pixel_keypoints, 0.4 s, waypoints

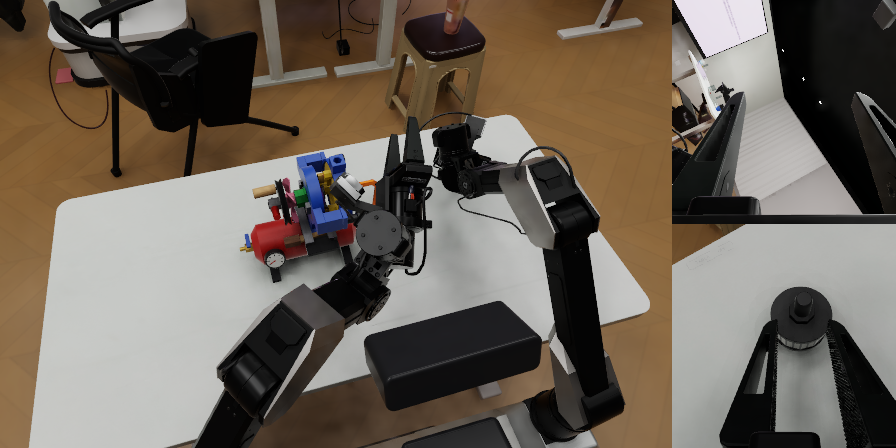R 302 -166 1025, 35 -40 85, 92 32 -23, 30. L 99 -134 654, 4 -98 19, 24 -17 -96, 64. Camera 805, 0 -57 -82

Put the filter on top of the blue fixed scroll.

R625409525619383523642393522 L565483499578349496555382503
